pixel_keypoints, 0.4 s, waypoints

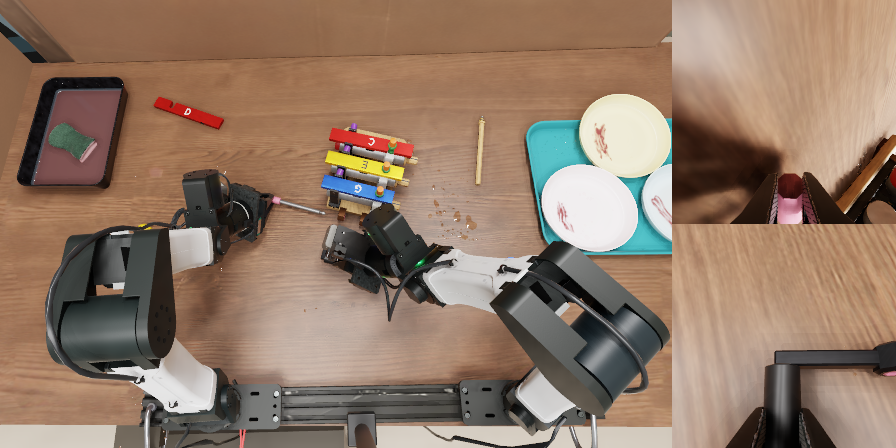R 9 72 796, -64 7 77, 28 -90 32, 17. L -138 -50 844, 45 -34 82, 17 -87 -46, 12. Camera 795, -3 -32 -95

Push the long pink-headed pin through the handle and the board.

R549549500502558500505544494 L395493500434457503432470497
